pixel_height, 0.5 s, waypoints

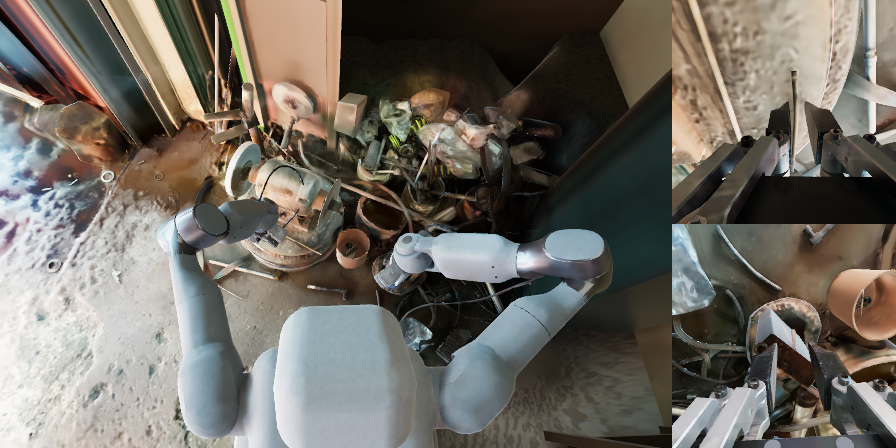R 197 1220 358, -3 99 13, -67 -12 73, 27. L -262 1366 531, -21 97 13, -53 0 -85, 13. Camera 1503, 2 92 40, 100 -2 0

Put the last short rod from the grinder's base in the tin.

R391273282 L259238133500500500501
